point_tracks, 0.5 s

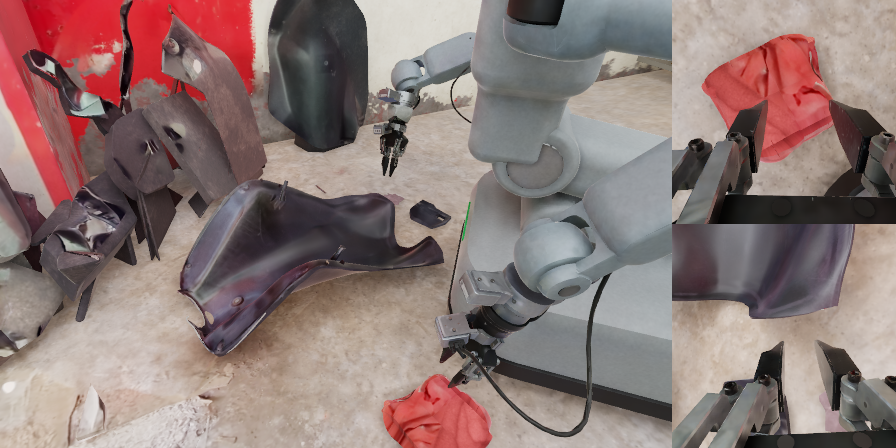R 161 -160 1376, -18 98 10, -68 -20 71, 24. L 192 253 758, -30 71 63, -12 -69 72, 45. Camera 849, 0 -80 -60
0: (395.3, 134.2, 1.363)
1: (393.1, 173.5, 1.360)
2: (382.3, 171.8, 1.391)
10: (484.0, 332.7, 0.682)
11: (442.3, 354.6, 0.781)
12: (453.9, 389.8, 0.735)

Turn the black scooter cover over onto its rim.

0: (370.2, 130.3, 1.381)
1: (367.8, 167.3, 1.354)
2: (356.8, 167.4, 1.391)
10: (484.0, 332.7, 0.682)
11: (442.3, 354.4, 0.782)
12: (454.0, 390.0, 0.735)
